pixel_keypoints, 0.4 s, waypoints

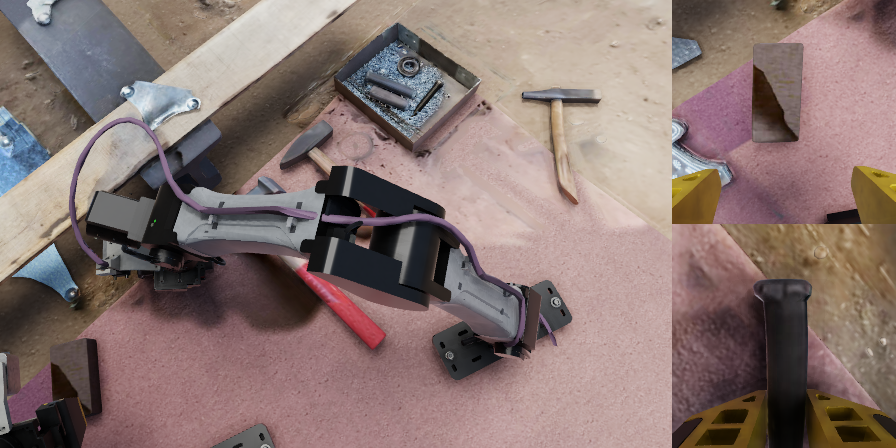R -235 63 794, -27 29 92, -9 -96 28, 19. L -348 228 613, -9 -9 99, 96 -26 7, 68. Camera 801, 0 -27 -96

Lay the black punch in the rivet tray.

R376462402368510420369489414 L145869501241776501162809500
